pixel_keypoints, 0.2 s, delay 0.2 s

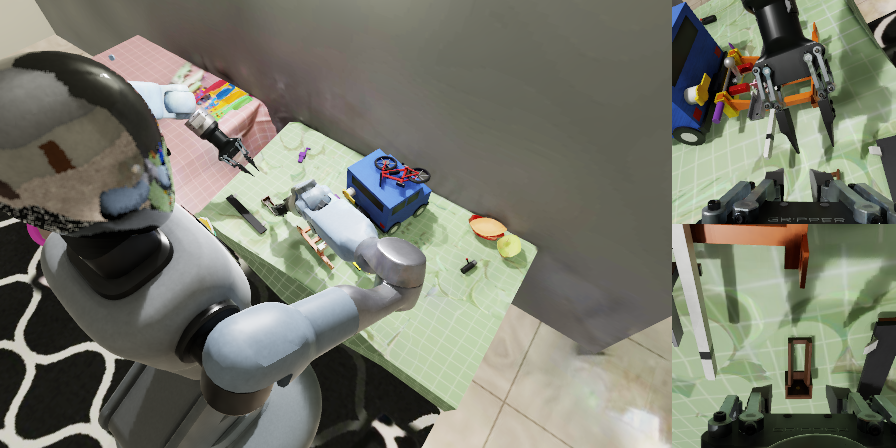R -186 -63 1297, -46 -3 89, -76 54 -37, 44. L -256 -164 1251, 67 64 38, -69 72 1, 21. Camera 1122, 0 -55 -84

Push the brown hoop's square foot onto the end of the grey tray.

R457473502452465503435482501 L390383500416428500423418500
